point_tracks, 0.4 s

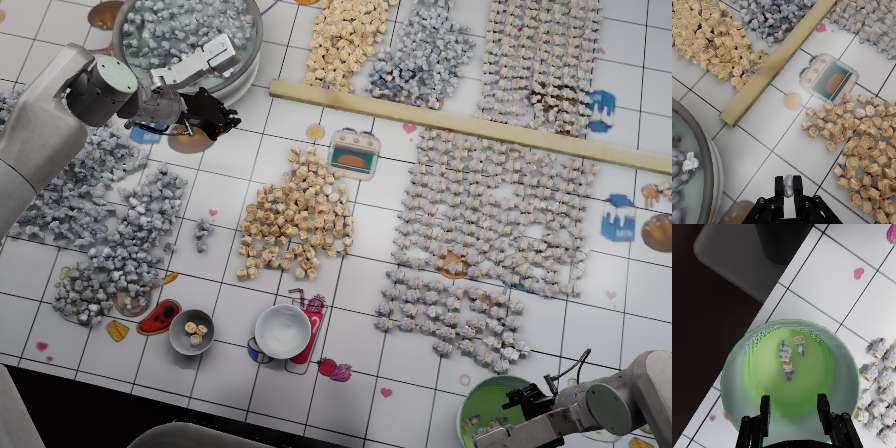R 269 288 916, -24 39 89, -38 -88 29, 45. L -177 -179 1060, 55 -1 84, 43 86 -27, 9. Camera 1104, 0 -31 -95
0: (567.2, 411.0, 0.810)
1: (530.9, 443.3, 0.907)
2: (510.2, 400.0, 0.925)
10: (177.3, 108.1, 0.960)
11: (234.6, 125.3, 1.056)
12: (227.8, 111.2, 1.064)

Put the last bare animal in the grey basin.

0: (567.3, 410.9, 0.810)
1: (530.9, 443.1, 0.907)
2: (510.4, 400.1, 0.925)
10: (162.3, 88.9, 0.975)
11: (217.7, 96.0, 1.075)
12: (209.9, 86.7, 1.080)
